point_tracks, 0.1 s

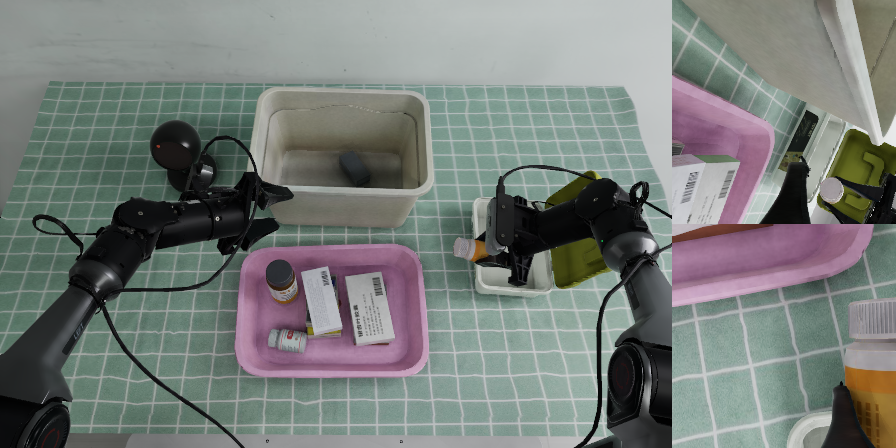R 248 45 810, -48 30 83, 16 -89 42, 36. L -92 -23 751, 71 -14 69, 40 -73 -56, 58. Camera 862, 0 -46 -89
0: (544.0, 230.3, 0.711)
1: (483.6, 266.3, 0.799)
2: (484.8, 235.8, 0.822)
10: (207.1, 219.2, 0.669)
11: (285.0, 189.8, 0.729)
12: (268.5, 227.3, 0.773)

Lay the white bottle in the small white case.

0: (561.7, 230.3, 0.721)
1: (506.9, 267.8, 0.813)
2: (506.5, 241.2, 0.834)
10: (207.5, 219.6, 0.670)
11: (285.2, 190.3, 0.731)
12: (268.6, 228.0, 0.775)
